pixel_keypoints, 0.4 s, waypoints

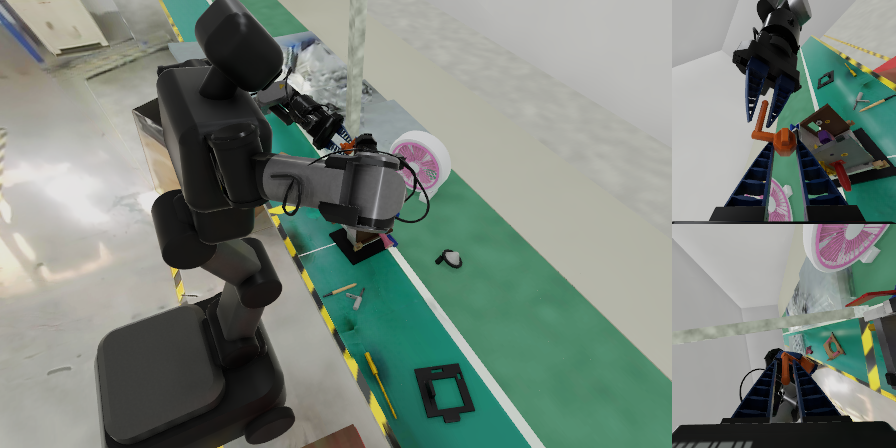R 58 -230 1213, -12 -58 81, -7 81 58, 23. L 38 -221 1260, 68 65 -35, -59 76 27, 27. Camera 1081, 1 -69 -73

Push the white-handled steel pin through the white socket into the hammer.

R530421467524377467522403472 L486355500511392497514384503
